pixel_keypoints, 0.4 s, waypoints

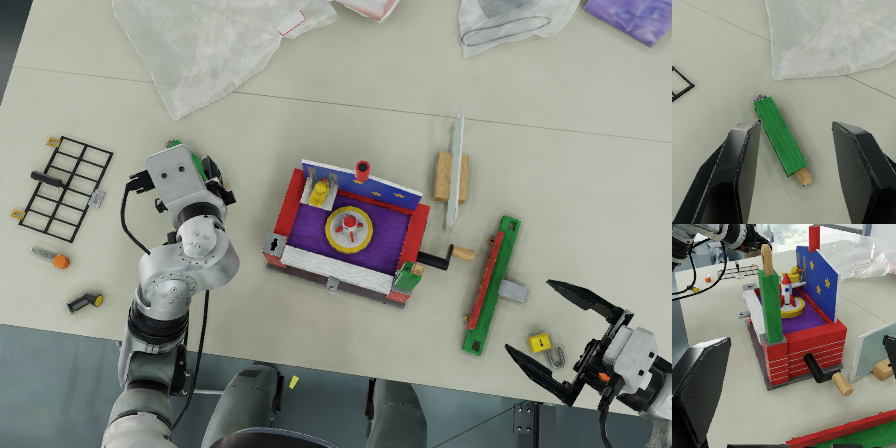R 217 103 639, -80 -53 27, 59 -78 21, 82. L -187 -74 752, -28 -66 70, 93 -37 3, 37. Camera 837, 0 -24 -97

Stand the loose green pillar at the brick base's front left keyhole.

R801741501673701500723582502 L385467564370391564338426557
